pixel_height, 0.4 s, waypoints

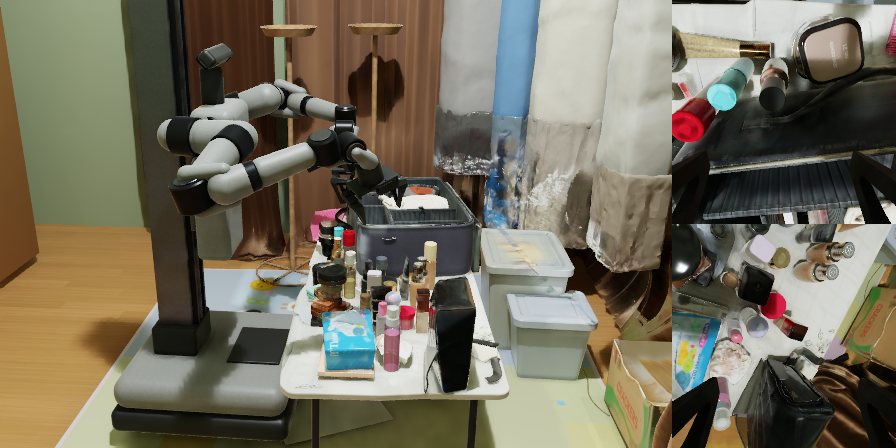R 102 516 1499, 25 93 27, 87 -34 37, 89. L 23 619 1948, 1 100 1, 7 -1 100, 90. Camera 829, 0 34 94, 100 0 0

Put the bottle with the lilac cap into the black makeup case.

R395217285516527516500
